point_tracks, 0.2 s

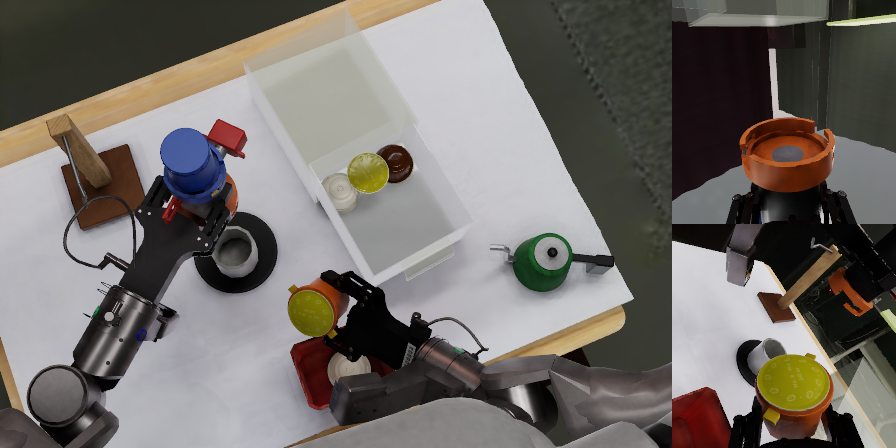R -10 90 1079, -74 -42 52, 22 -89 -40, 52. L -145 -43 998, 45 -86 23, -89 -44 11, 48. Camera 1214, 0 -26 -97
0: (407.8, 352.0, 1.016)
1: (320.4, 327.5, 1.093)
2: (334.0, 274.6, 1.064)
10: (145.9, 281.8, 0.970)
11: (174.0, 170.9, 1.001)
12: (229.2, 198.2, 0.994)

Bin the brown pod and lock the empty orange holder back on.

0: (413.5, 358.6, 1.014)
1: (328.6, 327.6, 1.090)
2: (338.6, 286.0, 1.066)
10: (145.5, 281.6, 0.970)
11: (179.7, 173.6, 1.001)
12: (223.1, 195.2, 0.995)
